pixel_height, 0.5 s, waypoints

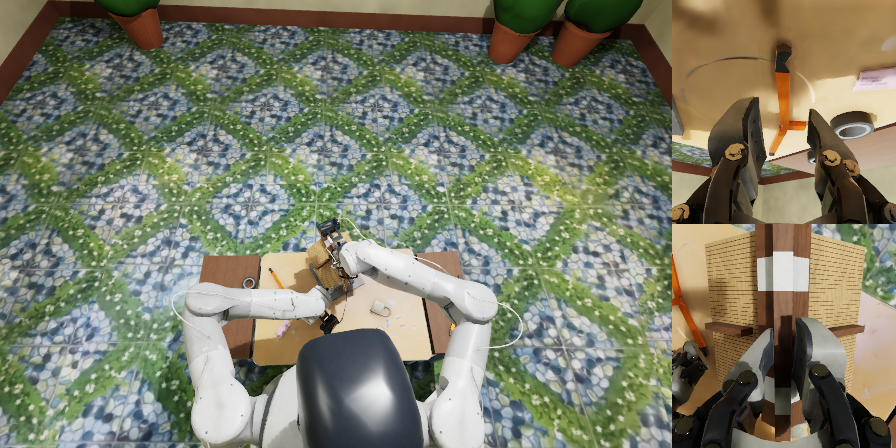R 28 1079 457, -24 86 45, 88 0 48, 13. L -94 1269 303, -20 97 17, -66 0 -75, 31. Camera 1324, 2 89 46, 100 -2 0

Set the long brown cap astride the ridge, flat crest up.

R337252236500500500487 L303309055500500500501
